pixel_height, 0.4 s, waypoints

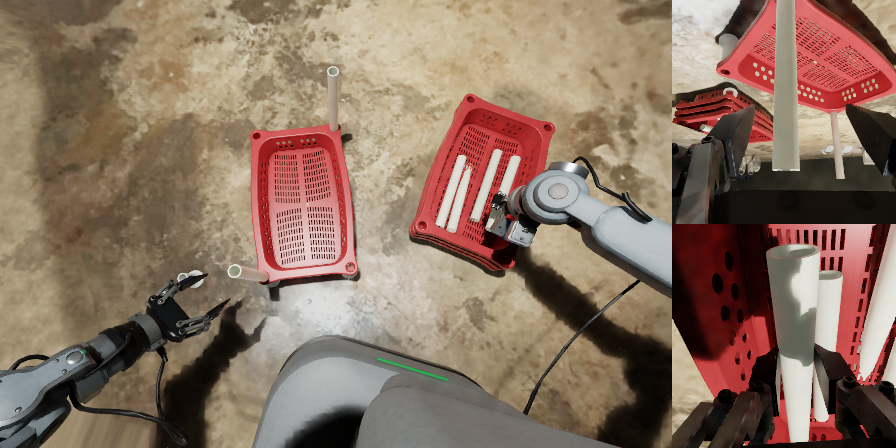R 442 766 221, 21 95 23, -89 9 44, 25. L -244 602 4, 49 72 50, -72 1 70, 69. Camera 903, 0 97 22, 100 0 0

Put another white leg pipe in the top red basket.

R501207125500497492475 L221290309503498497501
